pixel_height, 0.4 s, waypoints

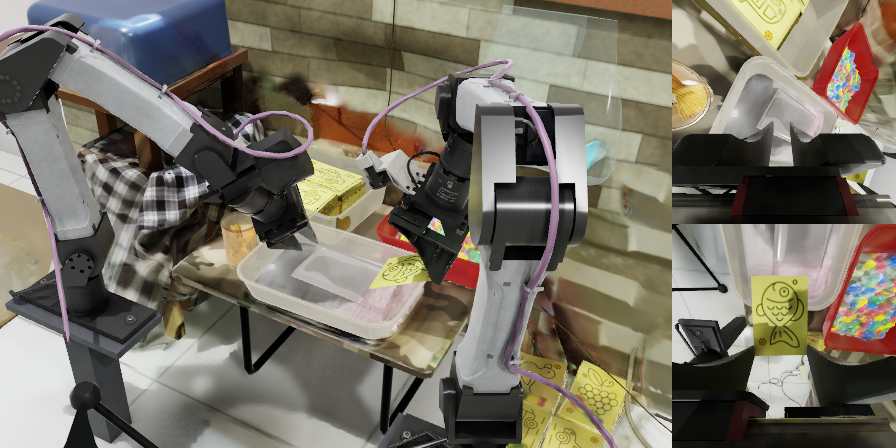R 158 591 812, -27 96 12, 41 0 91, 82. L -41 645 933, 40 68 62, 86 -51 1, 26. Camera 721, 1 55 83, 100 -1 0

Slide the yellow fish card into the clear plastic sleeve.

R443258130500500500459 L304245063499500500474
